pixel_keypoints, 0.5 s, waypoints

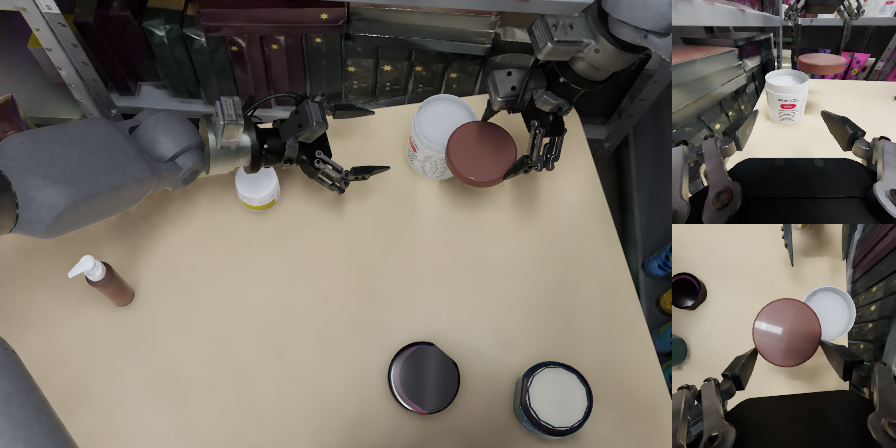R 212 -100 908, -33 43 84, -24 -90 36, 87. L 60 -117 953, 93 -9 35, 22 91 -36, 88. Camera 928, 0 -37 -93

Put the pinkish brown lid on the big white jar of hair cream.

R712308499670431503648344496 L499376537584427534568326535
